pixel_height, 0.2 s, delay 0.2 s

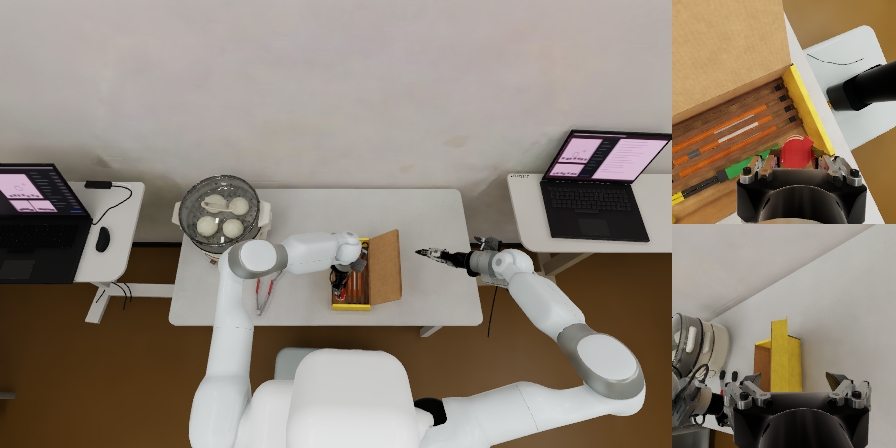R 302 1159 437, -60 71 38, 76 65 -1, 89. L 21 1335 357, 0 97 -24, -44 -22 -87, 40. Camera 1413, 0 90 43, 100 0 0

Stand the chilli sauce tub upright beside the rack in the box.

R425255255500500500501 L340295052500500500486
